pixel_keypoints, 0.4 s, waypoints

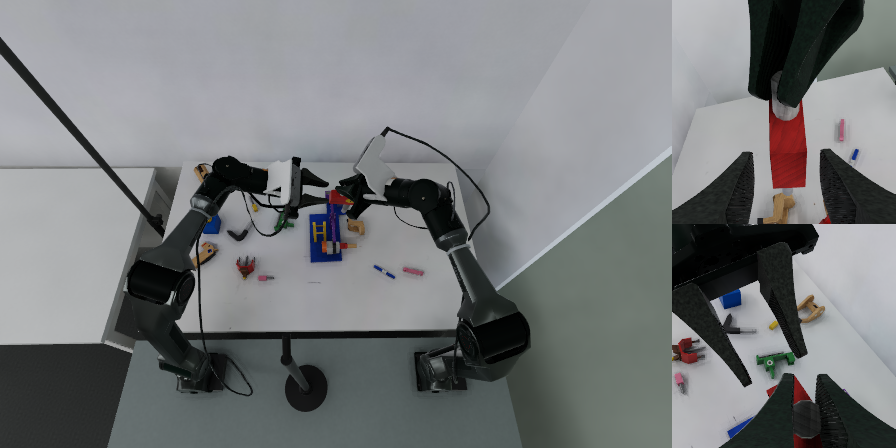R 18 -83 786, -72 -15 68, 49 -80 35, 17. L -33 -74 810, 91 13 39, -1 96 -29, 40. Camera 980, 1 -50 -87

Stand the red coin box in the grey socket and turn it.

R551453500506451504509441496 L434441500484474500484435503
